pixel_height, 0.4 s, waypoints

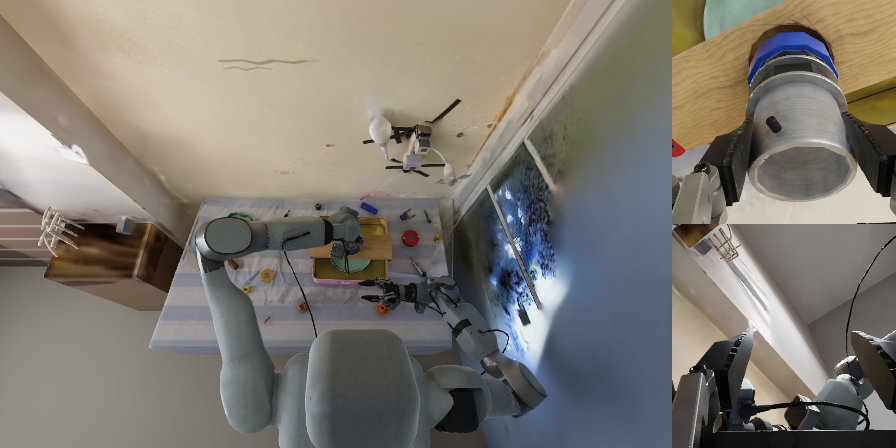R 74 1104 276, -98 -20 0, 11 -53 -84, 66. L 42 1131 482, 13 94 32, -92 0 39, 56. Camera 1293, -1 90 43, 100 1 0

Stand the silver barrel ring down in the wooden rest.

R362290189500500500501 L352238158500500500486
